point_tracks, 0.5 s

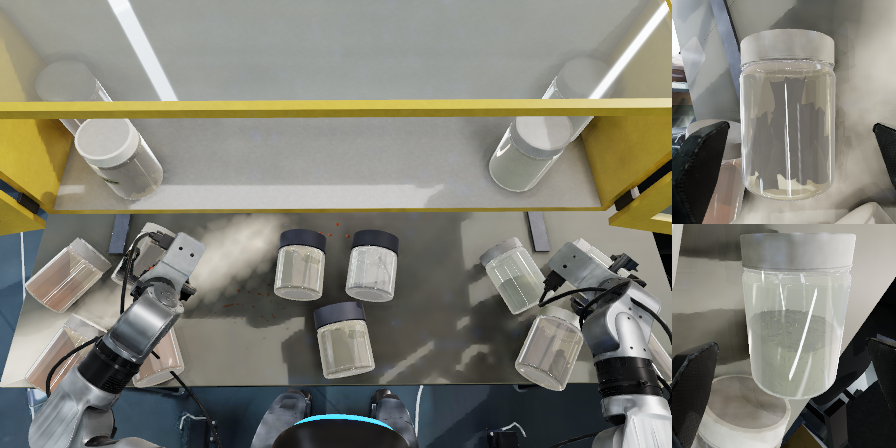R 434 95 739, 33 -7 94, 58 -77 -26, 81. L -304 71 760, -34 -28 90, 71 54 44, 82. Camera 805, 0 -41 -91
0: (615.7, 296.9, 0.626)
1: (574.7, 303.2, 0.752)
2: (619.1, 258.1, 0.726)
10: (156.8, 295.1, 0.652)
11: (184.1, 279.7, 0.782)
12: (131.2, 249.9, 0.737)

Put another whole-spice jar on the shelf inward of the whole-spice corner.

0: (613.3, 294.9, 0.648)
1: (574.5, 299.7, 0.775)
2: (618.3, 255.9, 0.746)
10: (167.7, 289.2, 0.672)
11: (185.5, 271.2, 0.801)
12: (134.6, 242.6, 0.746)
